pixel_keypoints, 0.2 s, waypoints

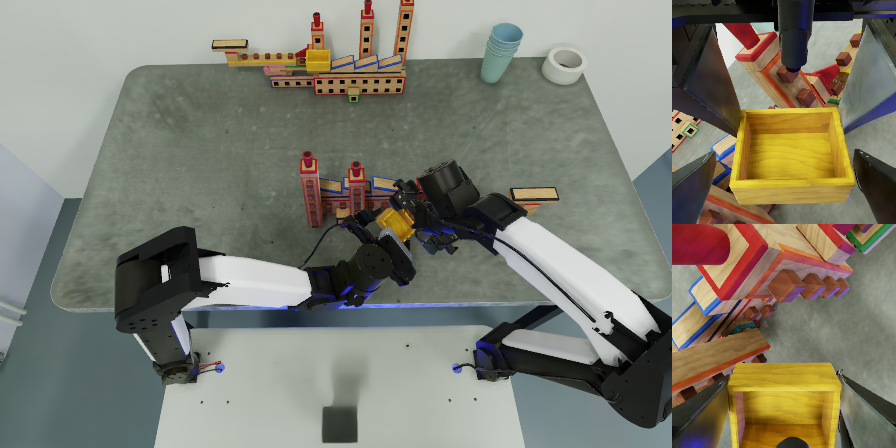R 136 -10 776, -31 1 95, 63 76 19, 63. L 111 7 774, 48 -57 67, 62 76 20, 85. Camera 823, -1 -48 -88

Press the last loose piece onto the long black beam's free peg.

R602490500563478505575502495 L530564497572537498539474496
